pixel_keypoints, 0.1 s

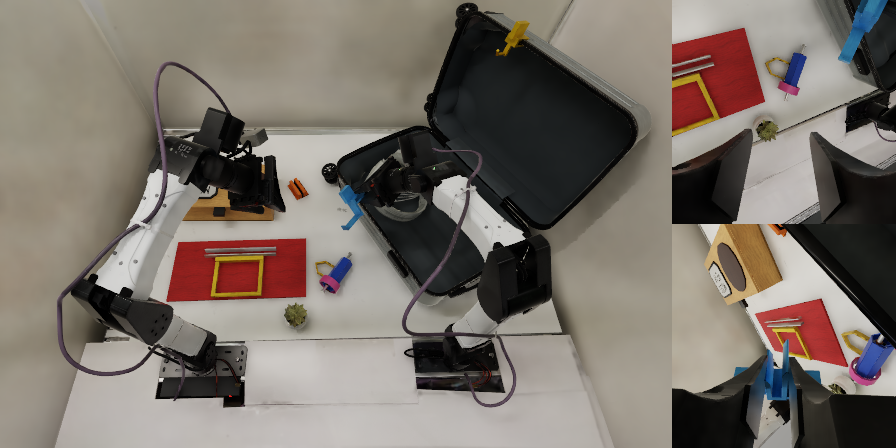R 59 -77 912, -60 -1 80, 53 75 40, 18. L -140 -38 785, 43 14 89, 90 -10 -42, 51. Camera 950, 2 -52 -86

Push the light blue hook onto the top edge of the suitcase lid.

R545444493504443482507453477 L397456500450471498421476501
